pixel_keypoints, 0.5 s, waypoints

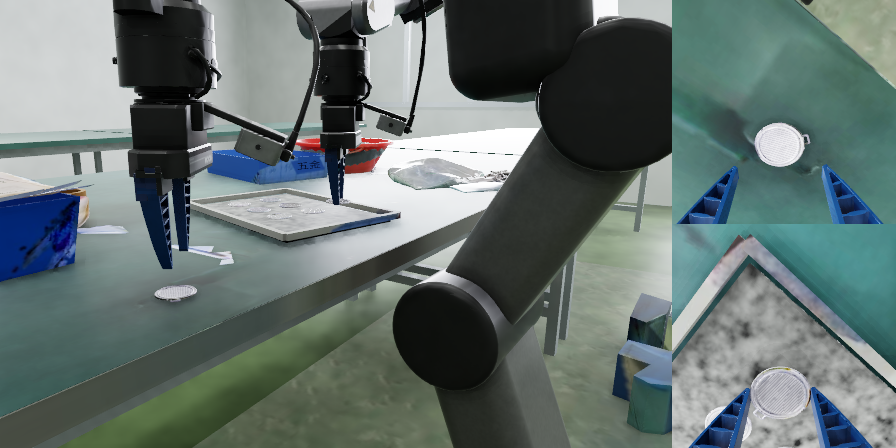R 2 -48 836, 0 97 23, -14 22 -96, 41. L -165 23 516, 0 97 23, 3 23 -97, 55. Camera 191, 0 -97 -23

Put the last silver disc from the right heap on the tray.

R501347501503454498499462505 L327359499333556496341524501
